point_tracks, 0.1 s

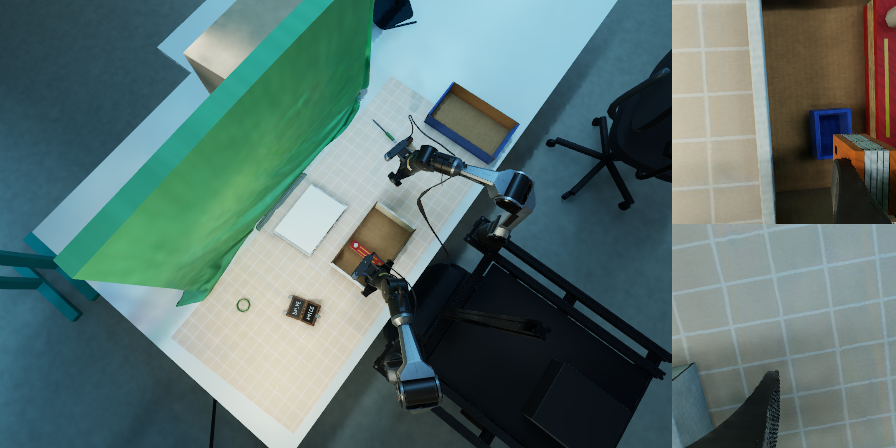R 241 -195 1163, -13 2 99, 74 -67 11, 93. L 119 172 1096, -21 -3 98, 64 -76 11, 19. Camera 1218, 0 -21 -98
0: (413.7, 164.2, 1.044)
1: (390.6, 180.8, 1.157)
2: (412.5, 161.0, 1.169)
10: (382.6, 280.9, 0.979)
11: (374.0, 269.3, 1.098)
12: (366.8, 278.1, 1.094)

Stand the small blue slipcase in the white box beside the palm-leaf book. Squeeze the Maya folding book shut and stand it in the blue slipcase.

0: (416.4, 152.4, 1.059)
1: (392.5, 169.6, 1.171)
2: (414.8, 150.7, 1.185)
10: (382.6, 278.6, 1.011)
11: (372.1, 272.0, 1.129)
12: (368.8, 276.5, 1.126)
